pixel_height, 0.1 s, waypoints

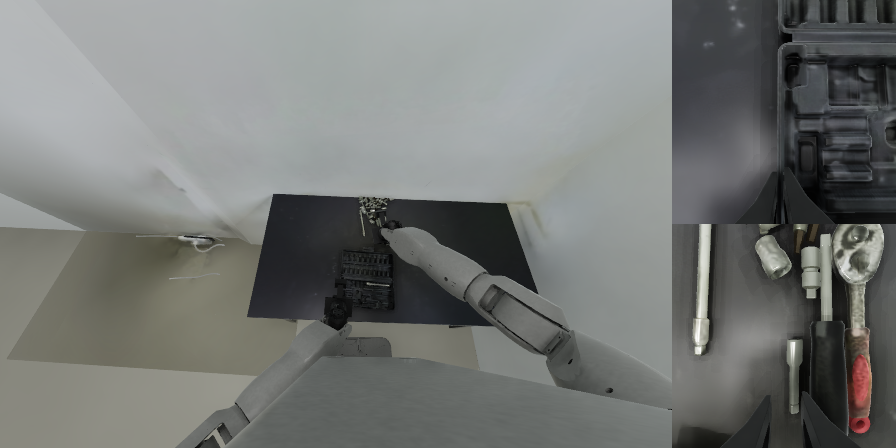R 191 935 424, -6 94 34, 99 0 17, 18. L 5 949 158, 3 85 53, 100 2 -9, 4. Base. Head 0 63. Camera 976, -1 89 46, 100 1 0

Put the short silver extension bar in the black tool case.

R382235037501501499499 L340297029500500498496 B499499500 E500496
